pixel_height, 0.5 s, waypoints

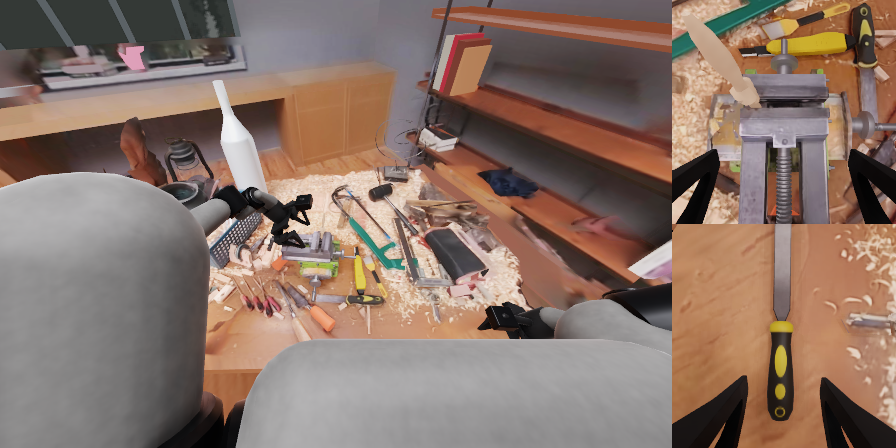R 353 578 185, -50 86 2, 3 0 100, 49. L -95 533 472, 62 78 -5, -7 -1 -100, 89. Base. Camera 677, 0 72 69, 100 0 0

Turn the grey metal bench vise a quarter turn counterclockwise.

R487340100500500500501 L312244099501499499500 B500500500
